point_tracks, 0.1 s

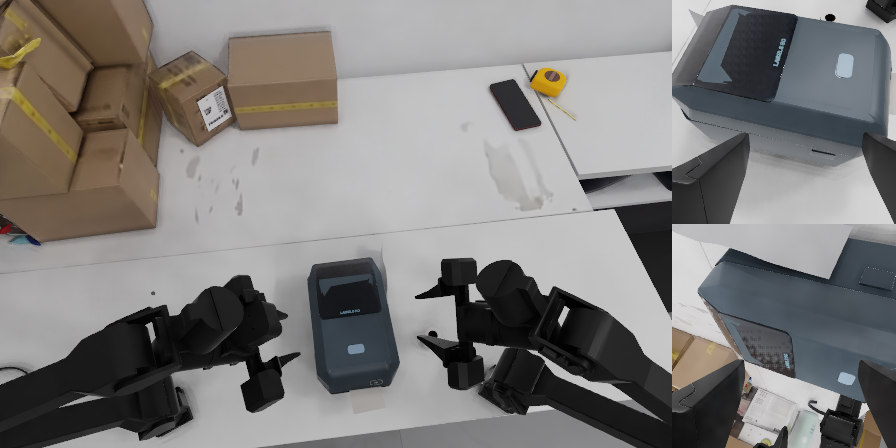R 140 151 670, -65 9 75, 4 100 -9, 59. L -77 176 649, 68 11 73, 35 82 -46, 60. Camera 851, -1 -48 -88
0: (492.4, 324.1, 0.579)
1: (421.4, 292.6, 0.673)
2: (424.3, 342.5, 0.666)
10: (218.7, 343.7, 0.562)
11: (294.3, 360.8, 0.631)
12: (279.1, 312.9, 0.667)

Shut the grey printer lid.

done
